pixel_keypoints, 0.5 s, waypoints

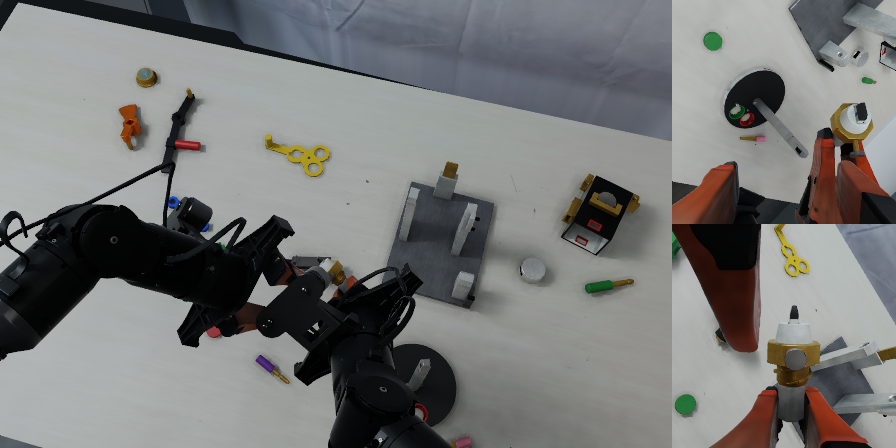R 16 77 720, -6 -36 93, 71 -67 -22, 13. L -58 79 691, 64 30 71, 64 -72 -27, 52. Camera 895, 0 -42 -91

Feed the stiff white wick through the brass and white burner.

R552645529498562499513531500 L351560504460553506421628509
